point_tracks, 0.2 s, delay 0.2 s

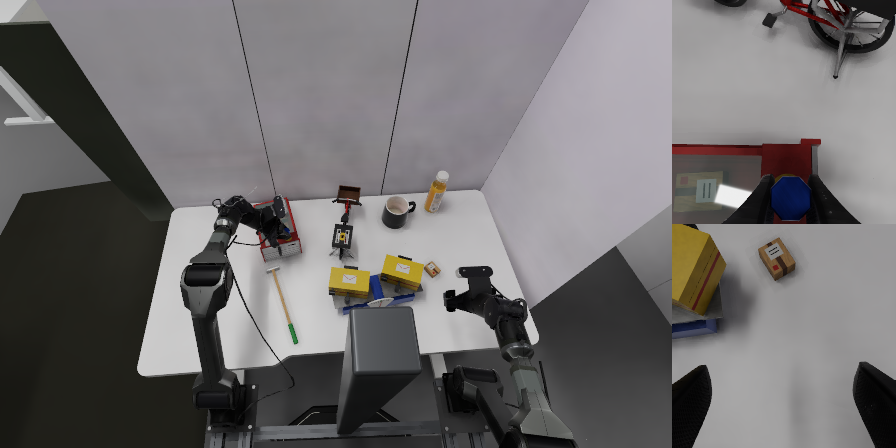R 343 195 942, -5 4 100, 100 -5 5, 82. L -162 30 1122, 54 33 77, 28 79 -54, 17. Camera 1072, 0 -55 -84
0: (483.0, 304.1, 0.822)
1: (443.8, 296.9, 0.940)
2: (480.6, 294.5, 0.945)
10: (259.6, 220.7, 1.029)
11: (287.1, 238.1, 1.112)
12: (284.8, 228.8, 1.132)

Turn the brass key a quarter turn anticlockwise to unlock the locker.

0: (482.9, 304.0, 0.822)
1: (443.7, 296.9, 0.940)
2: (480.5, 294.5, 0.945)
10: (259.0, 219.3, 1.020)
11: (286.5, 234.1, 1.108)
12: (285.2, 229.0, 1.119)
